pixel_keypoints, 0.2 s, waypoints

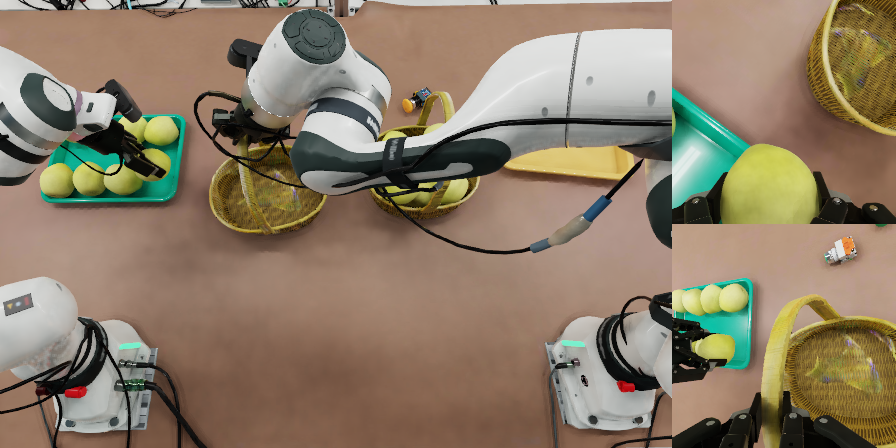R -175 -157 765, -43 13 89, 90 10 42, 20. L -411 -134 938, 41 33 85, 57 63 -53, 69. Camera 938, -1 -35 -94

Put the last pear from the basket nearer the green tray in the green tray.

R426343507404377512414379501 L276377522321428534312411510
